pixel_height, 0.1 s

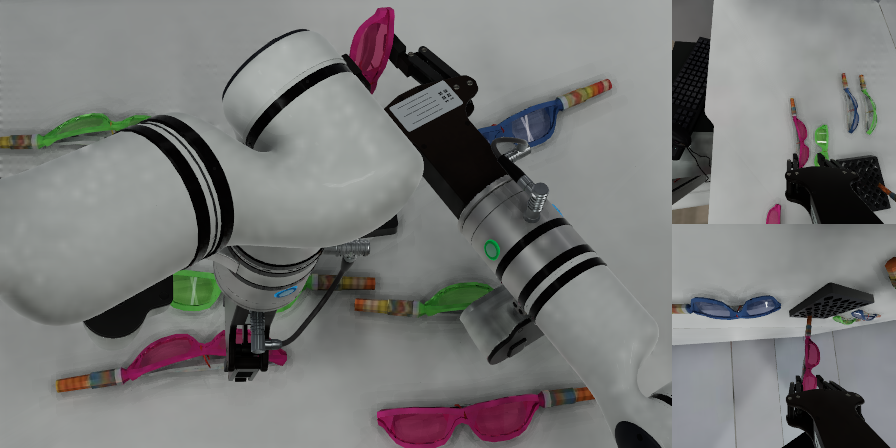R 28 647 428, -54 8 84, -84 -7 -54, 32. L -70 728 257, -18 98 5, -5 -6 100, 41. Camera 788, 0 91 42, 100 0 0

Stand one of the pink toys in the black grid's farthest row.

R359068139501500491489 L238329060500500500499
